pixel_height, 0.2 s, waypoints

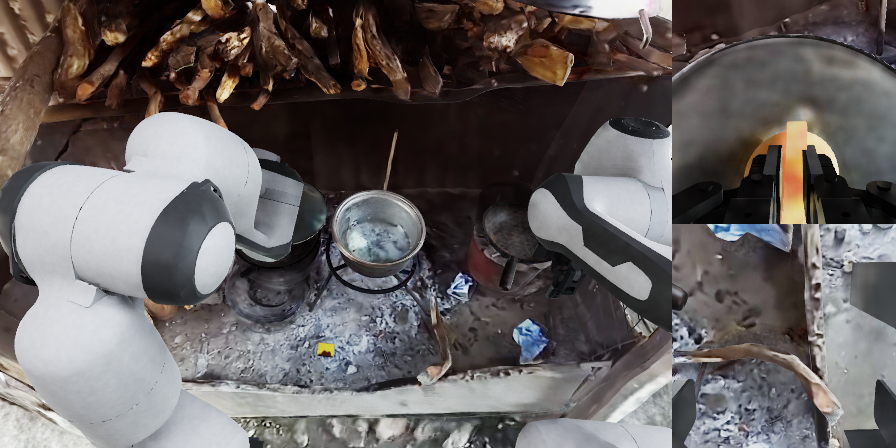R 395 647 422, 1 100 -3, -7 -3 -100, 85. L -136 745 711, 24 78 59, 91 3 -41, 10. Camera 1099, 0 76 64, 100 0 0

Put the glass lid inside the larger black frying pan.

L270201354501497496490
